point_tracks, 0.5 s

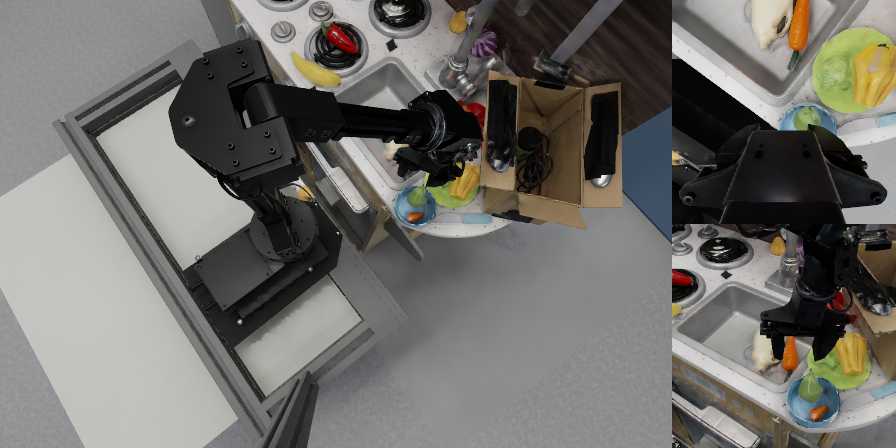R 134 -83 556, -9 14 99, 94 33 4, 40. Camera 691, 0 -23 -97
0: (449.3, 145.9, 0.438)
1: (401.2, 166.9, 0.555)
2: (435.7, 179.5, 0.557)

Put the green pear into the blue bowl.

0: (448.8, 134.3, 0.431)
1: (401.1, 159.4, 0.548)
2: (436.3, 170.7, 0.550)
